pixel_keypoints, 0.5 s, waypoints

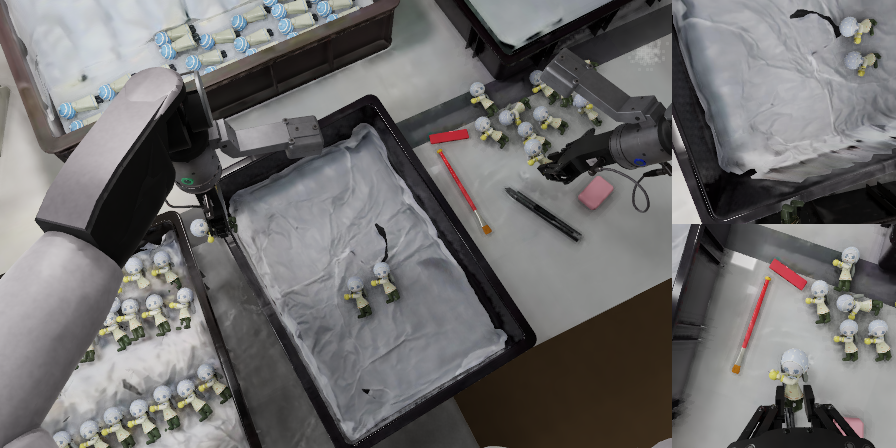R 312 -87 906, -32 9 94, 69 -66 30, 17. L -158 -2 869, 3 42 91, 29 86 -41, 17. Camera 961, 0 -30 -95

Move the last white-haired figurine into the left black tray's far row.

R695453472636471478647461472 L247532472309552488297543477
